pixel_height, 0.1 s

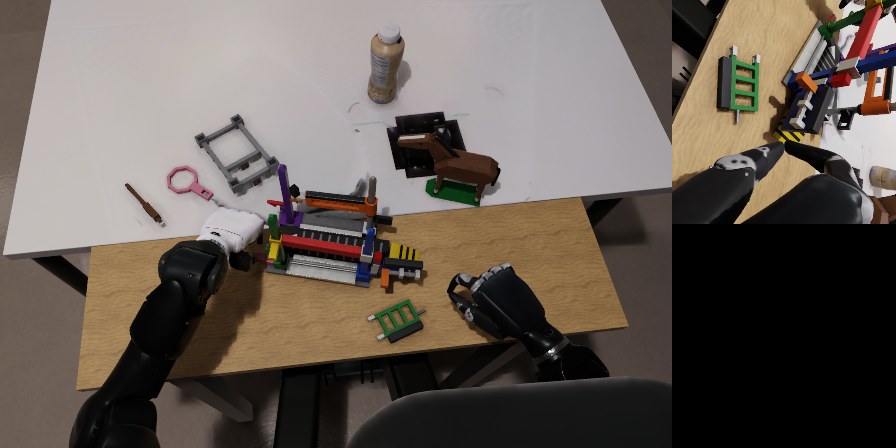R 177 766 261, -64 67 39, -31 -68 66, 0, tips 0 102 167, -1 129 175, -14 100 120, -32 100 120, -50 102 118. L -137 818 355, 18 98 -3, 16 0 99, 26, tips -1 100 164, -4 143 174, 7 102 116, 26 106 115, 44 111 111. Camera 872, 0 90 45, 100 0 0

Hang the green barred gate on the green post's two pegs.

R430303086491494496500r500500500 L257251054500500500506t500501500i500499500
